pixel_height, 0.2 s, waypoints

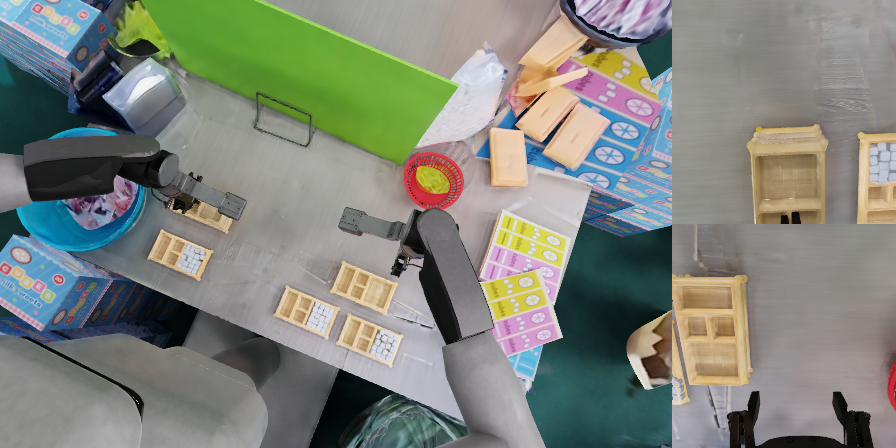R 141 968 109, 0 100 0, 38 0 92, 70. L -315 1003 232, 0 100 1, -39 1 -92, 2. Camera 1071, 0 99 17, 100 0 0

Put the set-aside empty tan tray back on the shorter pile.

R402251103500500500501 L196200063499500500519
